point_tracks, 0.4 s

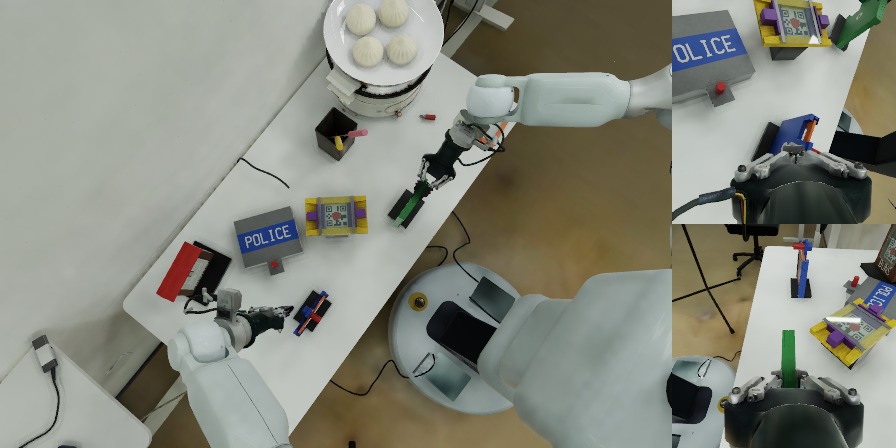R 207 -68 1048, -41 68 60, -81 -58 11, 18. L -107 204 977, 46 -5 89, 89 9 -45, 0. Camera 1176, 0 -17 -99
0: (442.6, 161.7, 0.975)
1: (422.2, 202.0, 1.046)
2: (409.9, 193.5, 1.050)
10: (260.4, 322.1, 0.871)
11: (295.0, 309.4, 0.972)
12: (288.0, 307.9, 0.981)

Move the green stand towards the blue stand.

0: (440.5, 165.8, 0.972)
1: (418.5, 204.8, 1.042)
2: (411.9, 200.6, 1.044)
10: (260.4, 322.0, 0.871)
11: (295.0, 309.4, 0.972)
12: (288.1, 307.9, 0.982)
